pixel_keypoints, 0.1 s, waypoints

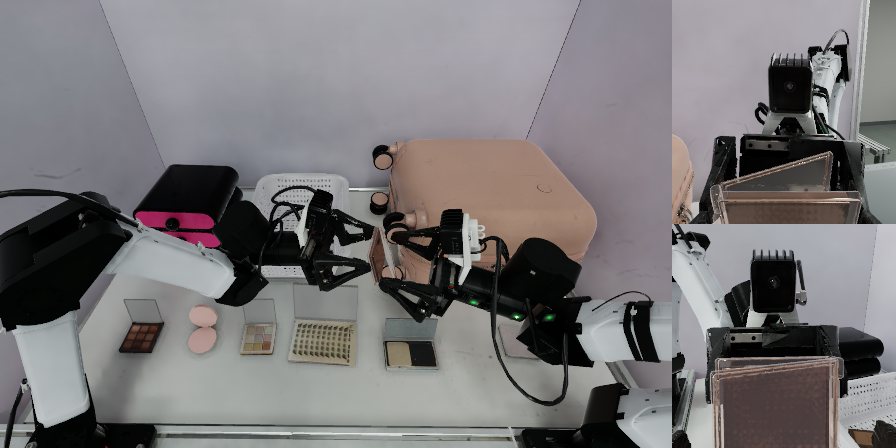R 87 53 515, -94 -31 13, 31 -65 69, 89. L 47 37 513, 94 -2 -34, -25 64 -72, 68. Camera 682, 0 -75 -67

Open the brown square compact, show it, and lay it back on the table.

R640604484548592524575516512 L460536500527564514535512494
